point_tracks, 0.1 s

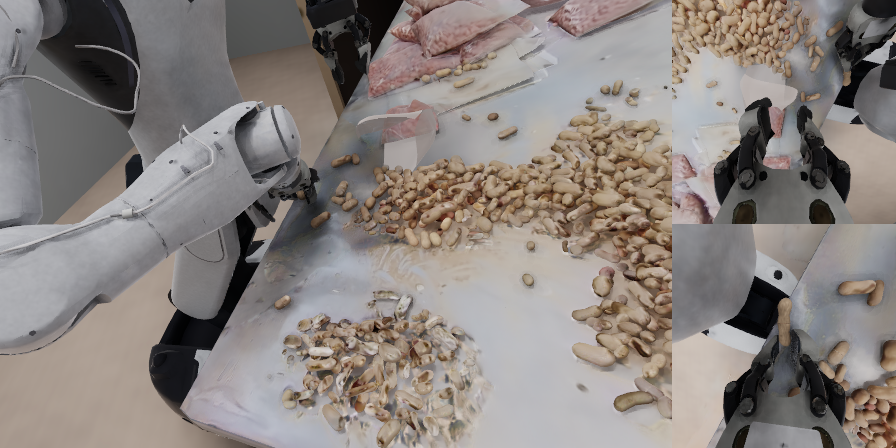R -68 -60 798, 14 20 97, 93 -35 -7, 16. L 28 -259 713, 32 90 30, -93 24 28, 33. Camera 476, -31 -70 -65
0: (284.2, 173.2, 0.681)
1: (292.0, 196.3, 0.799)
2: (309.2, 189.7, 0.796)
10: (329.6, -1.0, 0.677)
11: (338.0, 78.3, 0.720)
12: (367.1, 67.8, 0.706)

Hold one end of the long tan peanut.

0: (282.8, 168.9, 0.673)
1: (293.6, 191.6, 0.791)
2: (307.8, 186.5, 0.788)
10: (329.6, -0.8, 0.677)
11: (337.9, 78.5, 0.720)
12: (366.9, 68.0, 0.706)
